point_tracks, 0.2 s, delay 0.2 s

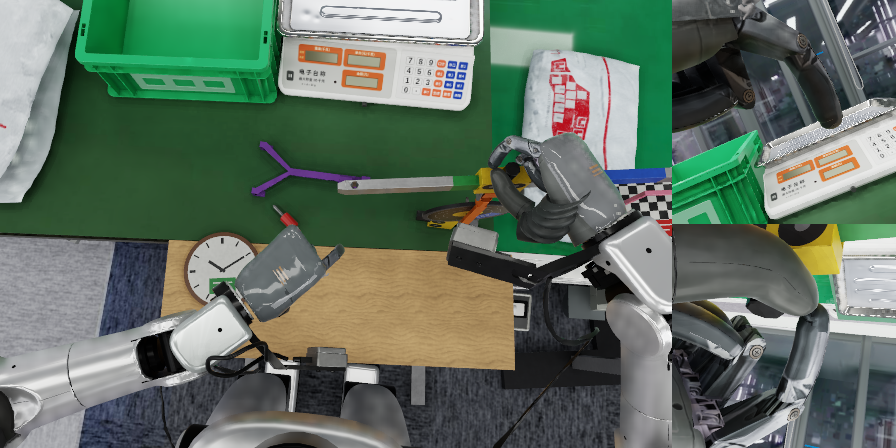R 172 -59 599, -37 -20 91, -4 -97 -23, 0, tips 59 148 86, 64 132 127, 26 100 80, 22 99 84, 8 124 87. L -24 56 749, 32 -34 88, -67 57 47, 67, tips 47 -113 134, 25 -157 151, -11 -109 87, -17 -112 85, -26 -133 88. Camera 908, 0 -20 -98
0: (574.5, 185.3, 0.491)
1: (490.6, 179.5, 0.602)
2: (491.0, 161.6, 0.597)
3: (0.059, 0.148, 0.086)
4: (0.064, 0.132, 0.127)
5: (0.026, 0.100, 0.080)
6: (0.022, 0.099, 0.084)
7: (0.008, 0.124, 0.087)
10: (283.2, 305.5, 0.643)
11: (298.4, 280.7, 0.770)
12: (339.9, 246.9, 0.728)
13: (0.047, -0.113, 0.134)
14: (0.025, -0.157, 0.151)
15: (-0.011, -0.109, 0.087)
16: (-0.017, -0.112, 0.085)
17: (-0.026, -0.133, 0.088)

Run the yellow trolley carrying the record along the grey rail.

0: (625.8, 183.2, 0.493)
1: (533.9, 177.9, 0.605)
2: (534.8, 160.0, 0.600)
3: (0.059, 0.148, 0.087)
10: (283.1, 305.4, 0.643)
11: (297.9, 281.2, 0.770)
12: (340.4, 246.3, 0.728)
13: (0.047, -0.114, 0.134)
